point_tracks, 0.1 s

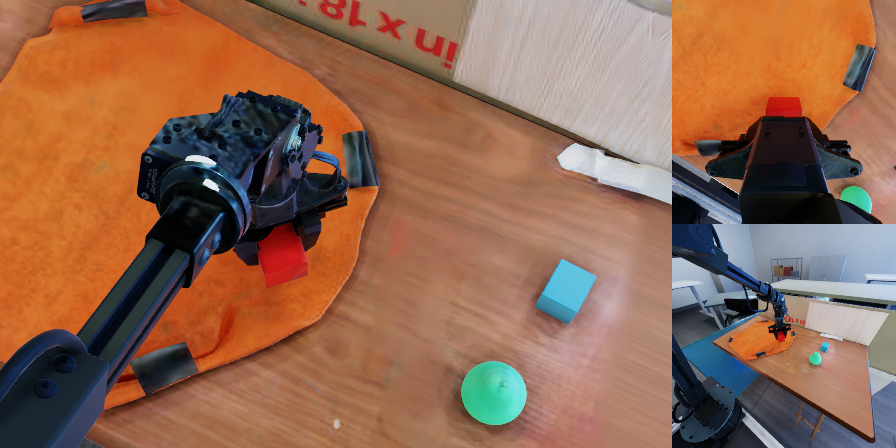R -41 8 741, -1 36 93, 95 -29 13, 29. Camera 743, 0 -35 -94
0: (265.6, 160.7, 0.629)
1: (238.4, 246.9, 0.738)
2: (309.1, 225.2, 0.744)

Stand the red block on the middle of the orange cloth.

0: (204.7, 140.7, 0.631)
1: (196.2, 224.9, 0.742)
2: (248.2, 208.8, 0.746)
